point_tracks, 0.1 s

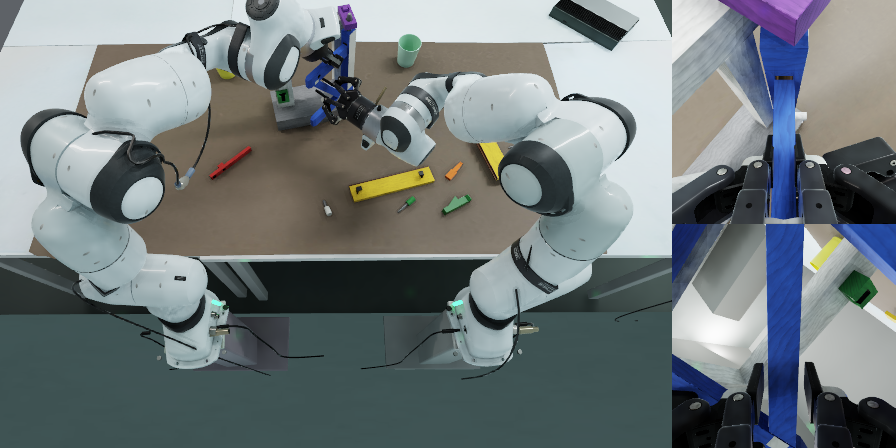R -35 -374 1066, -75 -60 27, -51 80 33, 32. L -11 -430 1030, 36 -8 93, 77 58 -25, 17. Camera 1034, 0 -40 -92
0: (357.0, 109.6, 1.033)
1: (327.9, 78.1, 1.057)
2: (318.4, 95.5, 1.075)
10: (313.0, 45.0, 0.918)
11: (337.2, 64.3, 1.025)
12: (326.4, 57.6, 1.034)

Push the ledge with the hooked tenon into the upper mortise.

0: (357.6, 109.8, 1.033)
1: (328.5, 78.3, 1.057)
2: (319.0, 95.7, 1.075)
10: (313.1, 45.9, 0.921)
11: (334.8, 63.7, 1.030)
12: (328.9, 60.0, 1.035)
